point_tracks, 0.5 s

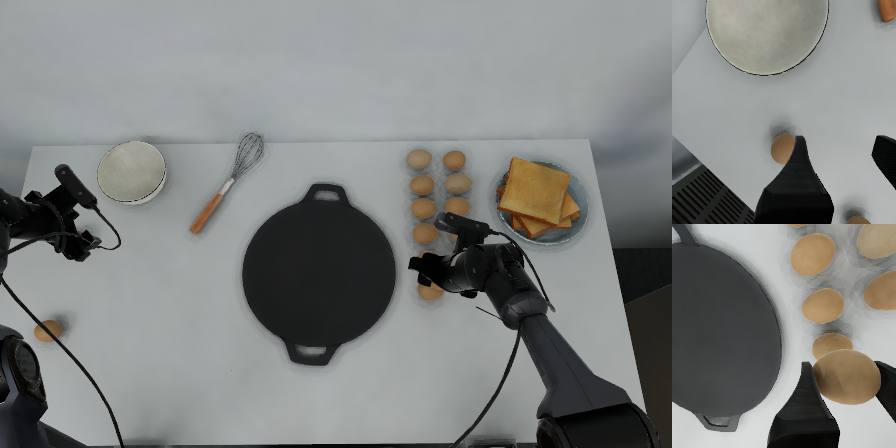R 179 94 915, -15 19 97, 96 27 10, 50. L -450 10 929, 11 11 99, 67 72 -16, 59. Camera 985, -1 -36 -93
0: (465.2, 270.7, 0.799)
1: (419.6, 272.6, 0.912)
2: (456.9, 283.1, 0.918)
10: (37.2, 221.9, 0.810)
11: (96.2, 245.6, 0.923)
12: (69.8, 213.5, 0.935)

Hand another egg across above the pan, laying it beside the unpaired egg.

0: (490.9, 280.5, 0.819)
1: (454.4, 284.5, 0.938)
2: (490.8, 284.3, 0.937)
10: (30.2, 216.6, 0.871)
11: (71.2, 252.3, 0.978)
12: (56.6, 216.1, 0.996)
